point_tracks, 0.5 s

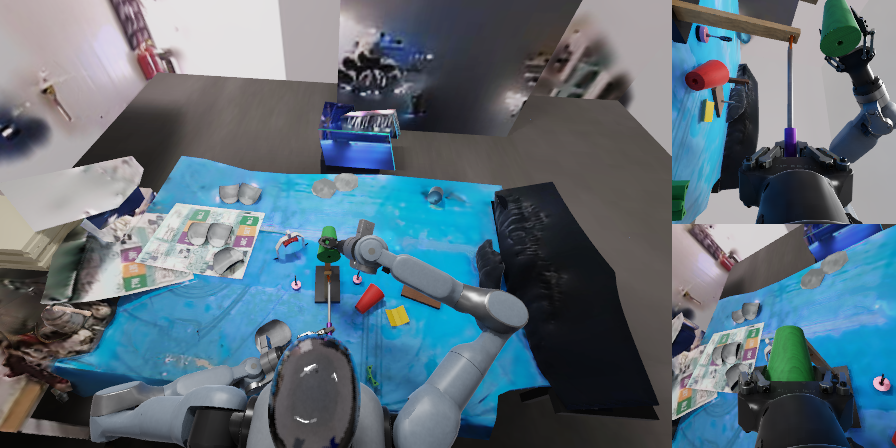R -29 72 1105, -44 -2 90, 85 31 42, 72. L -14 354 1016, 89 -44 11, -21 -61 -77, 19. Camera 1242, 3 -62 -79
0: (343.2, 246.6, 0.997)
1: (316.9, 240.2, 1.085)
2: (338.7, 247.5, 1.124)
10: (299.3, 347.1, 1.003)
11: (330.5, 327.7, 1.001)
12: (333.0, 331.7, 1.031)

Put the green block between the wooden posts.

0: (342.2, 253.3, 1.026)
1: (318.5, 247.6, 1.118)
2: (335.7, 253.1, 1.149)
10: (299.3, 347.1, 1.003)
11: (330.9, 328.4, 1.006)
12: (332.6, 331.1, 1.026)
